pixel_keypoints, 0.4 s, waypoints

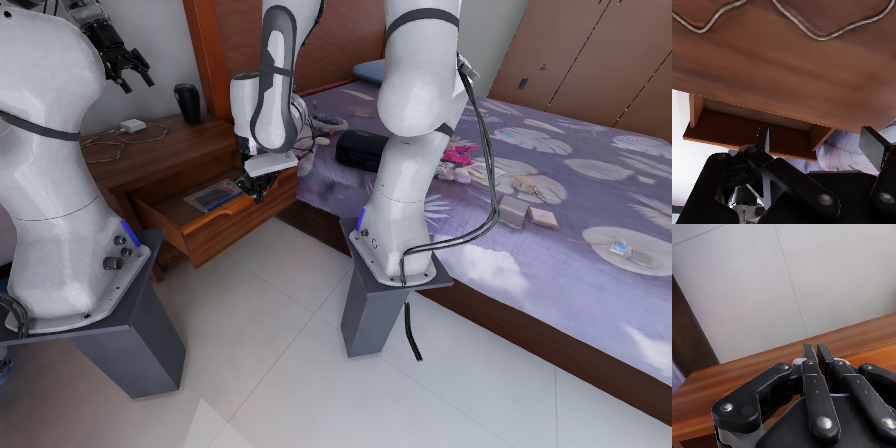R -237 -77 829, -12 75 65, -78 34 -53, 10. L -606 -419 841, 36 78 52, 21 -61 76, 88. Camera 814, 11 -76 -64

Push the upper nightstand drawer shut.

R403404537411450540399456532 L277236500321293504292306495
